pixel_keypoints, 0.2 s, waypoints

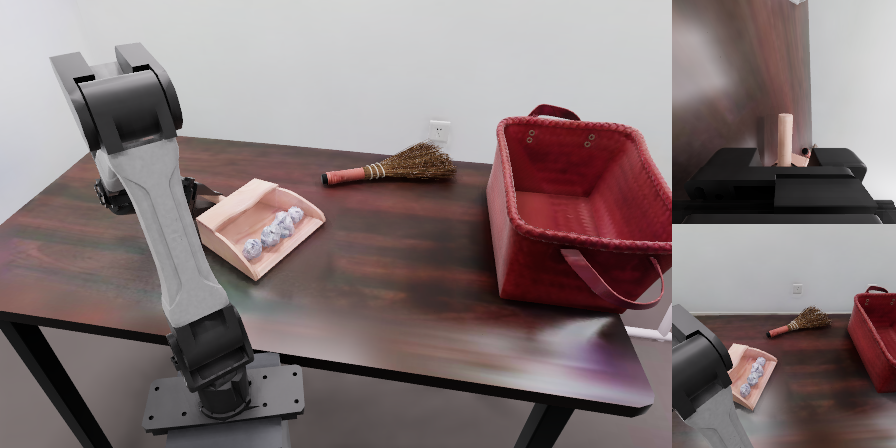R -233 -47 885, 36 -10 93, 27 -94 -21, 17. Camera 550, 0 -79 -62

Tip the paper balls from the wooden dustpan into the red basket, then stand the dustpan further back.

R336441483378447484380432487
